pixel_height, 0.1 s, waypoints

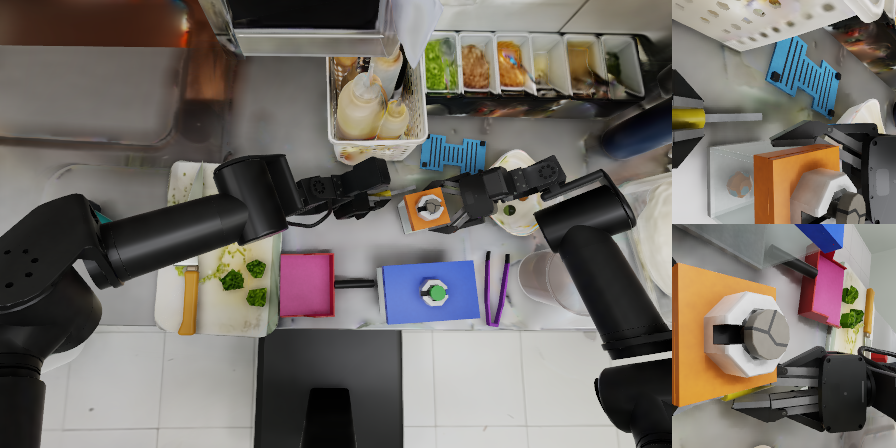R 197 659 118, -80 57 -19, -23 0 97, 64. L 102 676 156, 73 66 17, 24 0 -97, 16. Camera 707, 1 99 14, 100 -1 0

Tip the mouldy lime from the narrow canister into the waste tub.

R429211047500501500490 L382194029501500499484
